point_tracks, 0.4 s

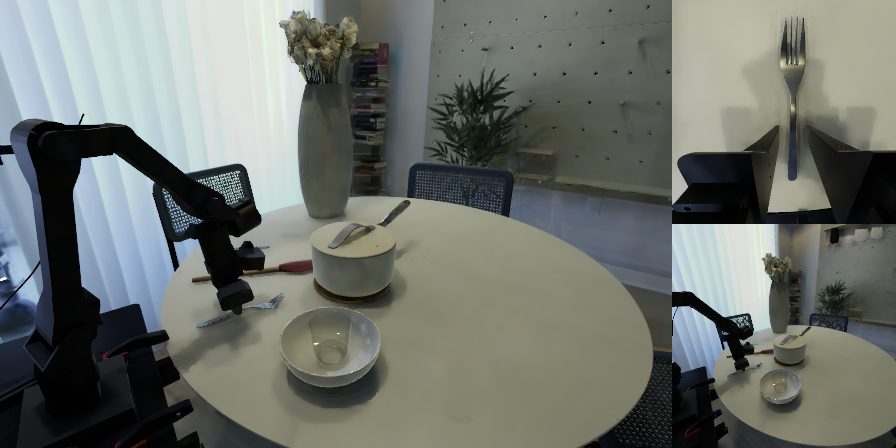R -216 176 782, 14 89 44, 46 34 -82, 30. Camera 488, -1 -92 -39
0: (220.1, 258.7, 0.729)
1: (232.9, 299.8, 0.803)
2: (238.4, 312.0, 0.762)

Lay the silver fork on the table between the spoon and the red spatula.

0: (220.8, 262.2, 0.731)
1: (235.1, 306.4, 0.793)
2: (237.4, 311.3, 0.776)
